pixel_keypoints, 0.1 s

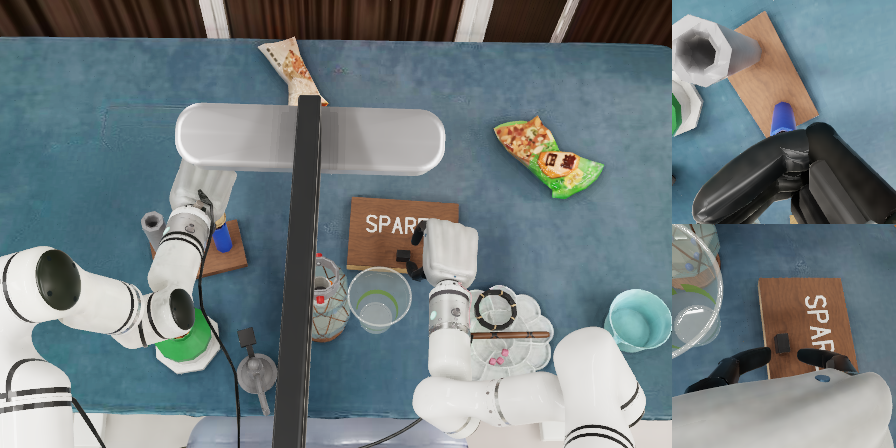R 123 47 1241, -46 8 88, 20 -96 19, 27, tips 1 100 119, -13 124 146, -18 70 92, -34 75 80, -51 77 69. L -186 -14 1188, 3 41 91, 24 -89 39, 25, tips -2 98 117, 17 123 146, 20 69 88, 37 74 78, 53 77 69. Camera 1209, 0 -42 -91

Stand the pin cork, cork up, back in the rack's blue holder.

R621539500574568500579520500t500500499i500499500 L365437507383477504377503509t500500501
